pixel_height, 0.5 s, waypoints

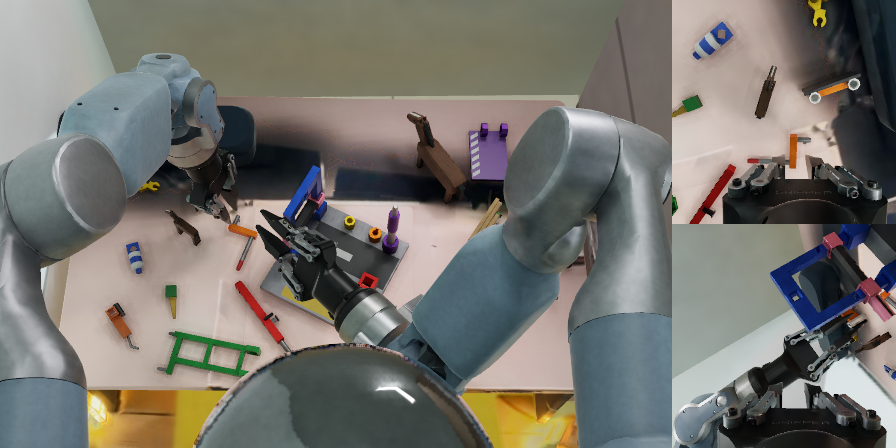R -94 1016 491, -66 14 74, -30 85 -44, 24. L -160 1157 574, 17 98 -6, 33 0 94, 24. Camera 1215, 0 90 43, 100 0 0

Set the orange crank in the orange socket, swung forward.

R263218209511486494501 L231214058500500500501
